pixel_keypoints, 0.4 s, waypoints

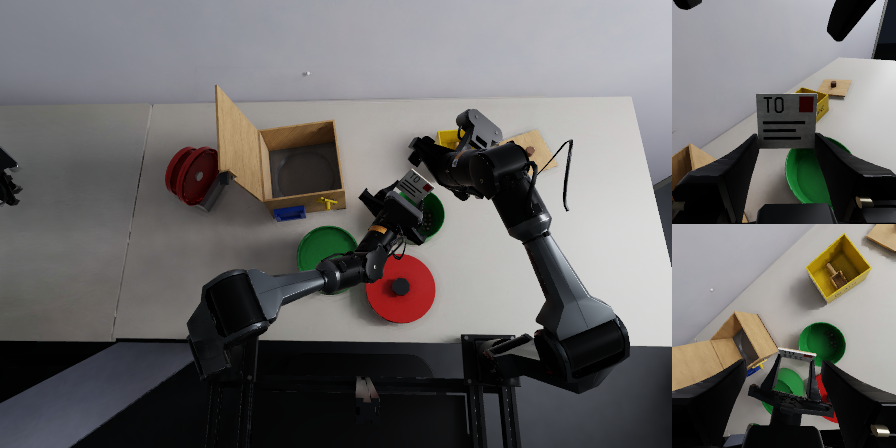R 185 -106 790, -20 -13 97, 81 54 24, 84. L 153 -61 892, 50 -67 55, 78 62 5, 63. Camera 1031, -5 -30 -95

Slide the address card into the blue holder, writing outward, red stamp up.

R618430517567408516608459514 L542522493571468493555451490
